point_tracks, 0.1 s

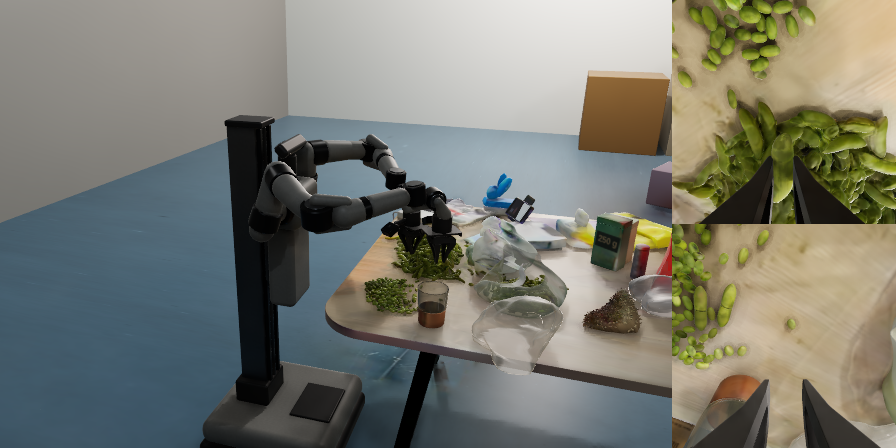R 304 102 1749, 0 94 34, 98 -8 20, 20. L 240 84 1924, 2 94 33, -56 -27 78, 12. Base. Camera 830, 0 -94 -34
0: (442.2, 220.3, 1.708)
1: (433.4, 259.5, 1.745)
2: (446.3, 258.3, 1.753)
10: (411.7, 214.9, 1.884)
11: (407.4, 248.7, 1.936)
12: (414.0, 251.8, 1.911)
base: (0.000, 0.000, 0.000)

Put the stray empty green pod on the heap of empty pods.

0: (442.2, 220.3, 1.708)
1: (433.4, 259.6, 1.745)
2: (446.2, 258.4, 1.753)
10: (411.5, 214.9, 1.884)
11: (407.5, 248.9, 1.935)
12: (413.2, 251.6, 1.914)
